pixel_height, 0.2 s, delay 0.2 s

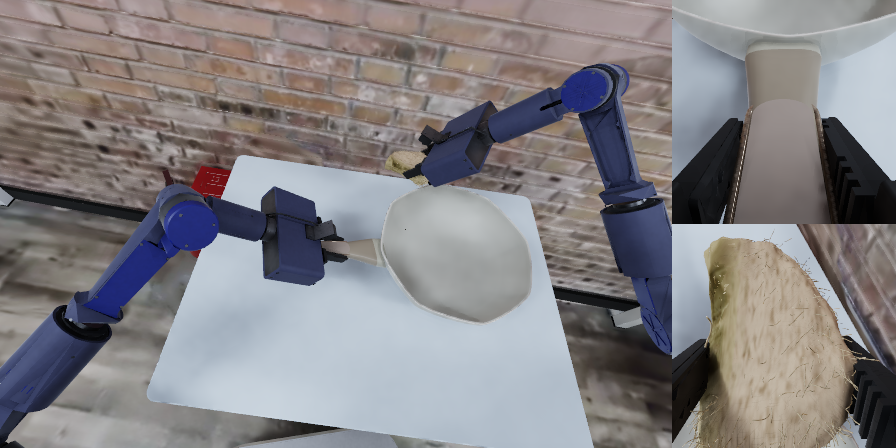R 197 460 434, -48 83 29, 51 -1 86, 49. L 49 525 273, 78 61 12, 15 1 -99, 31. Base. Head -9 59. Camera 660, 7 85 53, 100 -8 0

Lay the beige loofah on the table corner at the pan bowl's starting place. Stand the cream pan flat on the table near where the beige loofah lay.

R414161200500507500457 L349249135500516500469 B500500500
